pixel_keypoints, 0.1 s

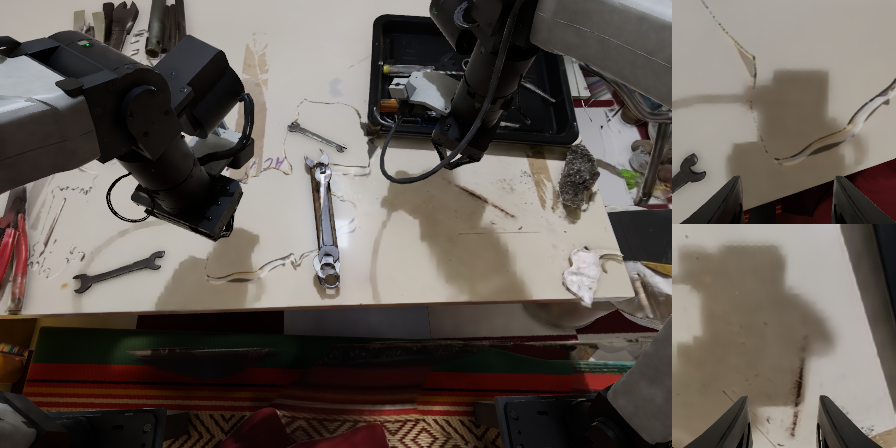R 167 -101 544, 0 40 92, 47 -81 35, 34. L -163 -3 494, 0 38 93, 92 35 -14, 45. Camera 557, 1 -39 -92

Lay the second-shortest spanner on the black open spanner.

R647304500610413502622375499 L300440474368522480324485485
